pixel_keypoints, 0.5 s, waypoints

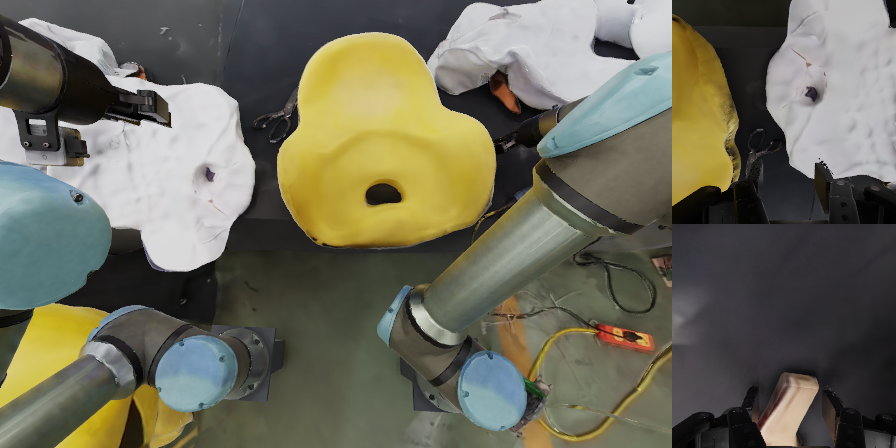R 481 -238 869, -31 3 95, -81 52 -28, 54. L -292 -166 440, 3 -12 99, -100 -4 2, 45. Camera 750, -2 -37 -93

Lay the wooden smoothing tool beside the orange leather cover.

R692366500658381493651389507 L243301500295341500333343500
